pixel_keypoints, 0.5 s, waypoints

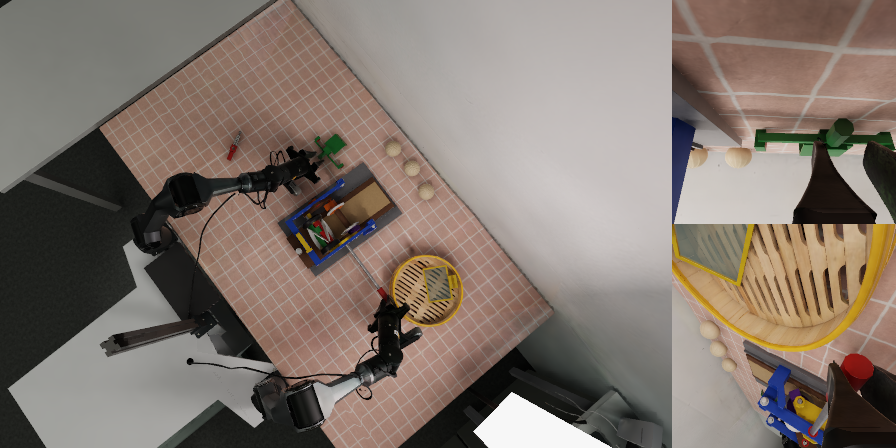R 155 232 1289, 7 -54 84, -70 57 43, 18. L -64 -212 1410, 57 -37 73, -64 -76 12, 30. Camera 1400, 0 -14 -99

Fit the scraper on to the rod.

R553661500554613503549618497 L463415515480389514491410514
